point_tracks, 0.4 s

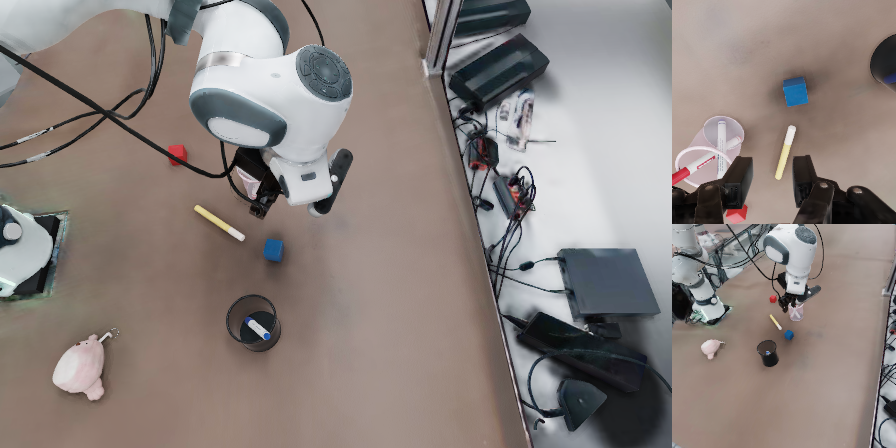R -128 -46 786, -32 33 89, -35 83 -43, 34. Camera 863, 0 -45 -89
0: (279.4, 169.9, 0.679)
1: (272.0, 186.9, 0.797)
2: (259.6, 210.7, 0.774)

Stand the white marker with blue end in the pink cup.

0: (273.2, 263.6, 0.624)
1: (274.6, 266.4, 0.745)
2: (255.0, 290.8, 0.724)
